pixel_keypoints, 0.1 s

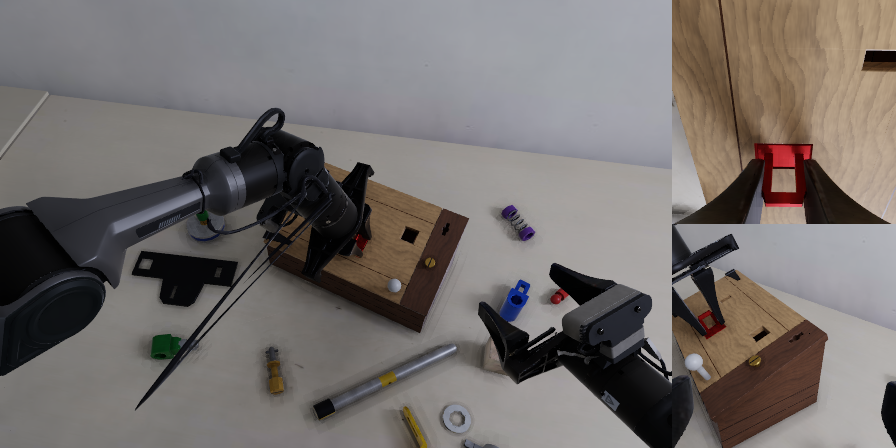R 218 81 594, -46 -54 71, 88 -38 28, 100. L 29 24 721, 38 41 83, 44 -87 22, 21. Camera 697, 0 -60 -80

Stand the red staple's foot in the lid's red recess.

R775720500 L487469498525516494519535501
